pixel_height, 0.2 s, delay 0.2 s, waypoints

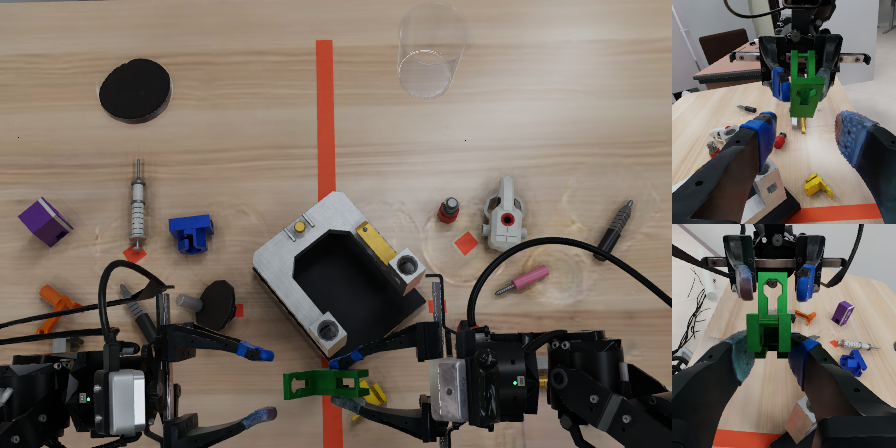R 1 634 68, -100 10 -2, -3 -19 98, 20. L -53 627 65, 99 -10 4, 6 19 -98, 37. Camera 816, 0 95 30, 100 0 0

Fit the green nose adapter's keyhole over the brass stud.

R336361188494511488480 L207375189503489513504
